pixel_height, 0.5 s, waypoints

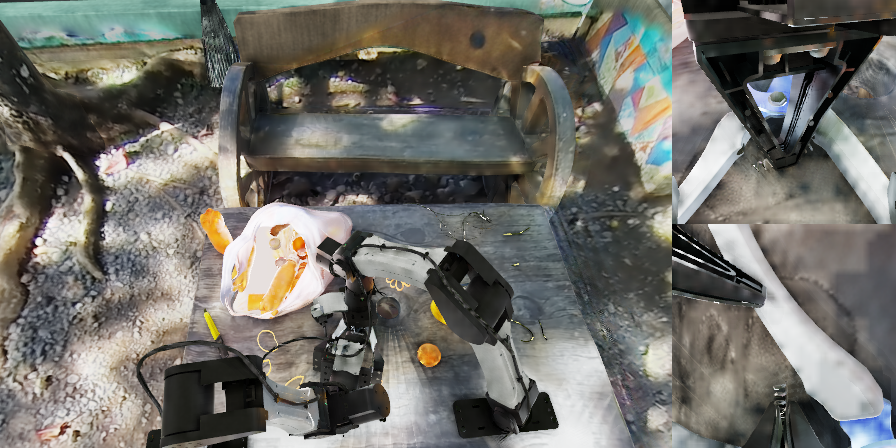R 26 914 301, -5 92 -38, -18 37 91, 5. L 18 902 265, 19 44 88, 98 -1 -21, 98. Camera 929, -2 84 54, 100 2 0

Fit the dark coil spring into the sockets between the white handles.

R354328017502502501495 L350347016497501503501
